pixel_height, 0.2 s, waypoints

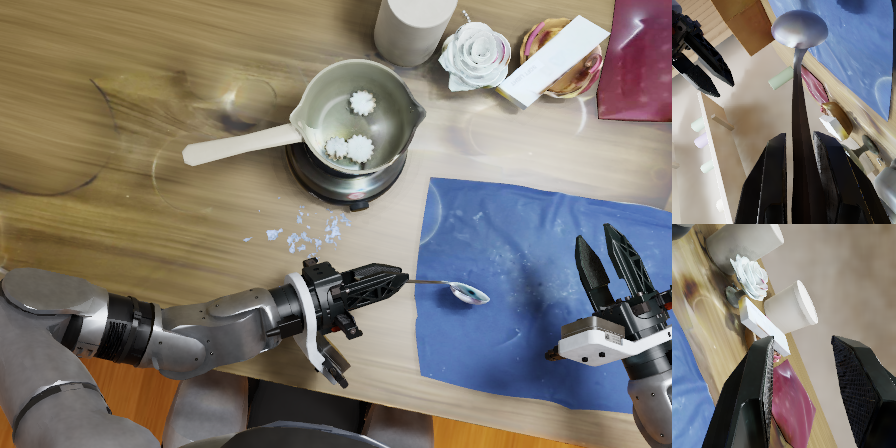R 287 723 83, -34 9 94, 44 -86 24, 30. L 100 785 51, 93 22 30, -34 83 44, 13. Camera 870, 5 99 13, 100 -5 0

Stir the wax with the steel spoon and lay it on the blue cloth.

R596242146500500500501 L396289081498502497487
